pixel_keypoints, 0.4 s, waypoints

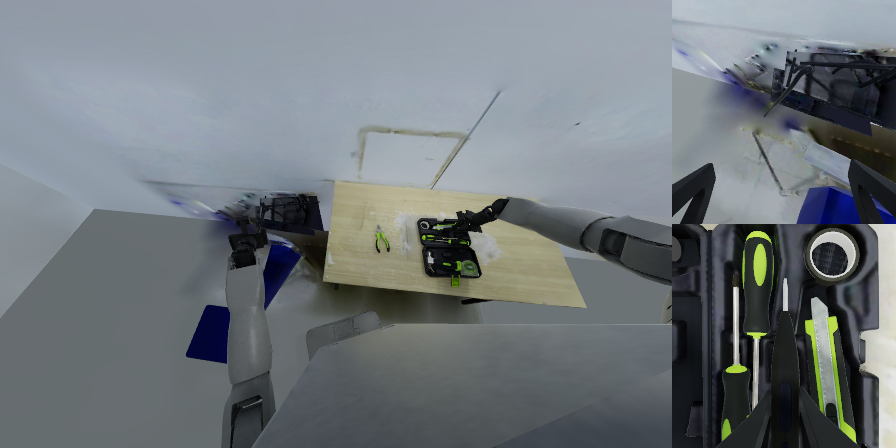R 593 23 927, -41 41 81, 4 -88 47, 18. L -362 42 797, -31 -33 89, 95 -16 27, 89. Base. Head -15 62. Camera 911, 0 -47 -88

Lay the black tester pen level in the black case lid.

R642493510618511514617506505 L412533500428511498403518503 B500500500
